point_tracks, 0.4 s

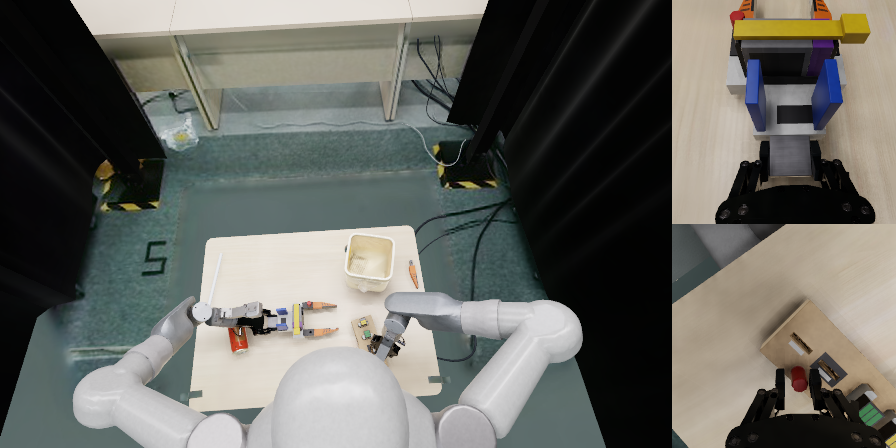R 146 406 1184, -10 66 75, -88 -41 24, 23. L -216 333 1266, 78 24 58, 8 88 -47, 36. Camera 1299, -2 -46 -89
0: (389.9, 335.8, 1.094)
1: (388.2, 355.6, 1.178)
2: (376.0, 349.0, 1.189)
10: (239.1, 319.3, 1.197)
11: (272.1, 331.0, 1.253)
12: (272.2, 314.3, 1.279)

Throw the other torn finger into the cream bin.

0: (377.2, 328.4, 1.072)
1: (375.1, 348.5, 1.158)
2: (363.5, 340.8, 1.169)
10: (239.1, 319.6, 1.196)
11: (272.2, 325.7, 1.261)
12: (272.1, 319.7, 1.270)
